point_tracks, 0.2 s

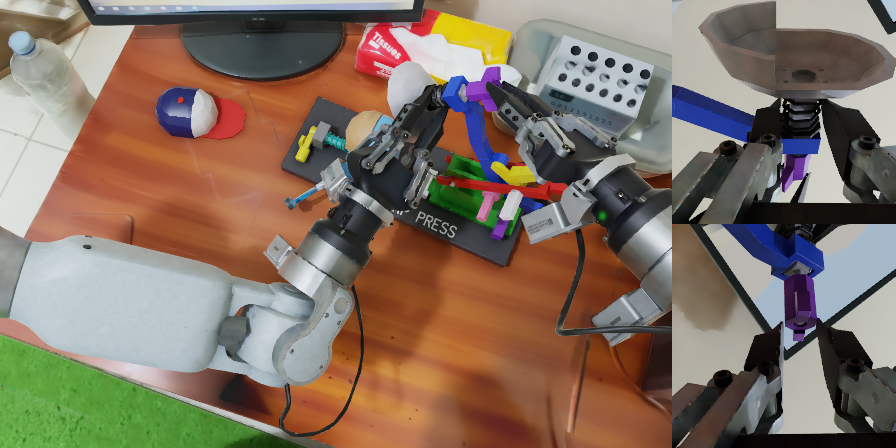R 158 -128 606, -52 -71 48, -78 16 -61, 20. L 107 -130 667, 56 -82 6, -66 -50 -56, 24. Camera 842, 0 -31 -95
0: (590.2, 174.5, 0.549)
1: (513.7, 90.0, 0.618)
2: (488.1, 91.3, 0.594)
10: (373.9, 193.7, 0.660)
11: (425.2, 87.4, 0.655)
12: (449.4, 112.9, 0.679)

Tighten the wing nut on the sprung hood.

0: (605.9, 149.9, 0.533)
1: (510.1, 82.1, 0.606)
2: (497.0, 83.1, 0.594)
10: (373.8, 193.5, 0.660)
11: (432.0, 94.4, 0.661)
12: (442.9, 105.9, 0.673)
